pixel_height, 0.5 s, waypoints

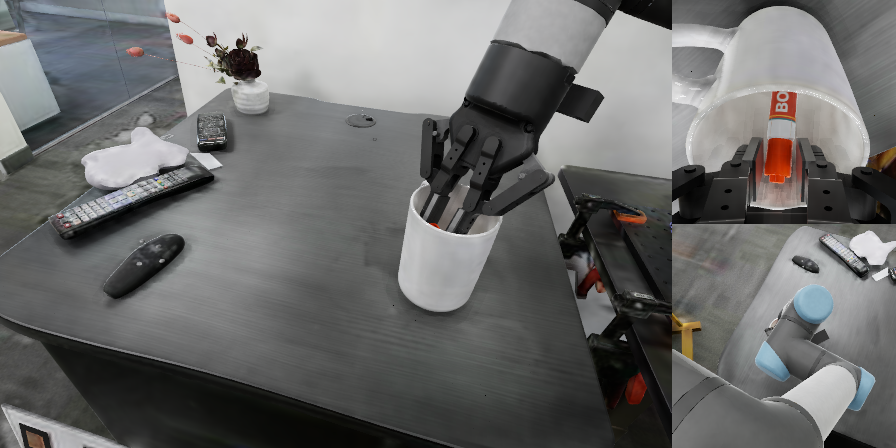R 118 234 300, -33 91 -26, 62 0 -78, 21. Camera 347, 2 63 77, 100 -4 0

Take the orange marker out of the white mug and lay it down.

R445221110501500500479
